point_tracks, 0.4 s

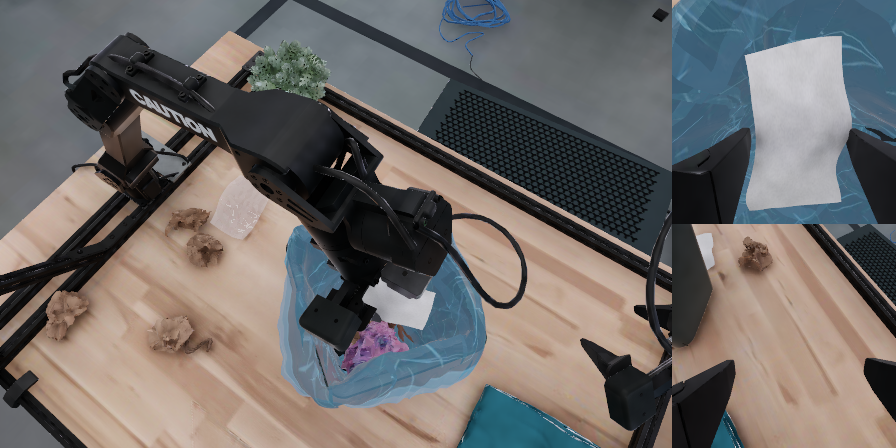R 331 125 505, -31 -24 92, 88 -43 18, 79. L 58 82 504, 38 57 73, -53 78 -33, 55. Camera 710, -1 -41 -91
0: (737.4, 391.2, 0.394)
1: (585.3, 350.7, 0.496)
2: (649.6, 310.5, 0.514)
10: (349.5, 238.3, 0.416)
11: (369.8, 321.3, 0.491)
12: (401.3, 268.2, 0.516)

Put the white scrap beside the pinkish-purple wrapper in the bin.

0: (737.4, 391.1, 0.394)
1: (585.0, 350.8, 0.496)
2: (649.7, 310.4, 0.514)
10: (352.3, 243.5, 0.423)
11: (371.6, 323.3, 0.499)
12: (401.1, 272.1, 0.523)
